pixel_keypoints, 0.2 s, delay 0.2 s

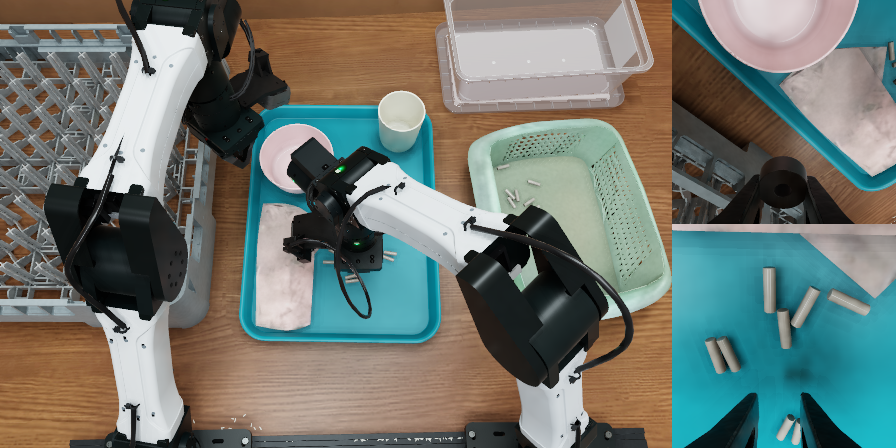R 37 44 870, 8 36 93, 1 -93 36, 20. L -137 -96 801, 12 47 87, 71 57 -41, 21. Camera 868, -1 -36 -93

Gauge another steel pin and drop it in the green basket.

R511504527512567523510526525 L376311500407402505398392495
